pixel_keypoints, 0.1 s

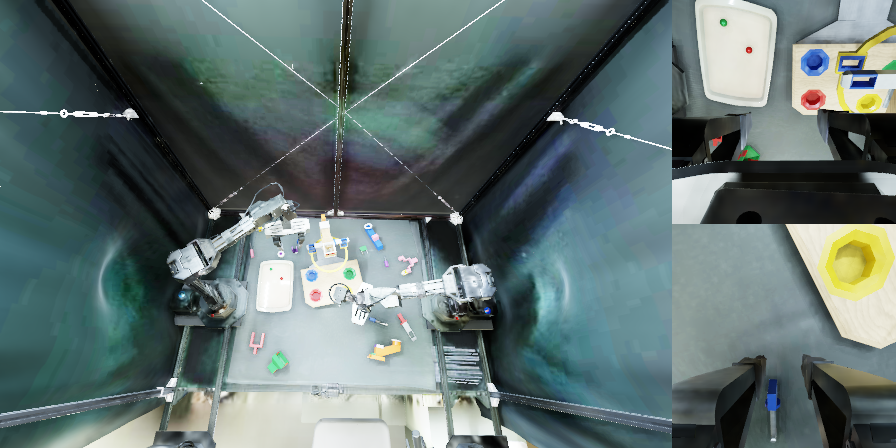R 92 338 1129, -11 43 90, 31 -84 44, 24. L -165 85 1032, 0 64 76, 98 -15 12, 53. Camera 1240, 2 -44 -90

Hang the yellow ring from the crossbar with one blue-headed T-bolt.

R530620508522638506525617510 L451504500466532501443537499
